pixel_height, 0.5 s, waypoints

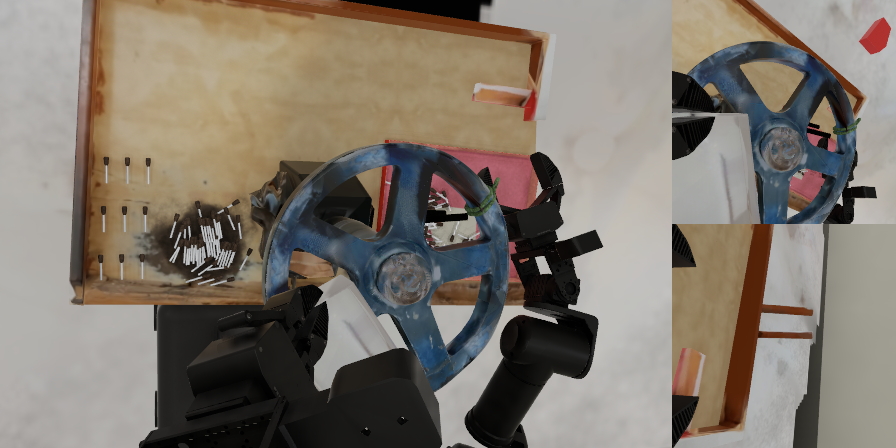R 528 790 -5, -24 27 93, 97 1 24, 94. L 108 446 -132, 48 85 23, 44 0 -90, 3. Camera 905, 28 95 -13, 96 -29 0

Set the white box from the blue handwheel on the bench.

L312310477501500499499
